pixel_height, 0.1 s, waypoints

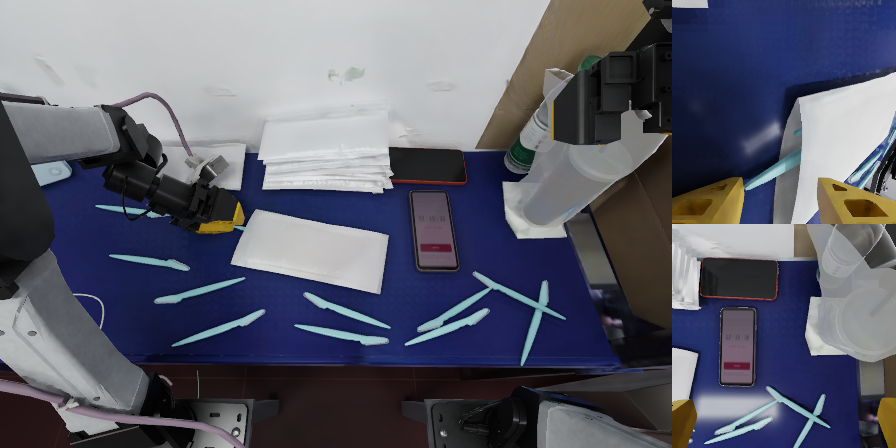R 271 242 230, -1 88 47, 100 0 1, 94. L -190 517 268, 72 69 -8, 68 -73 -8, 36. Camera 541, -1 89 45, 100 1 0

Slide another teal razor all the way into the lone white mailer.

R619123300500500500500 L241222032501501494501
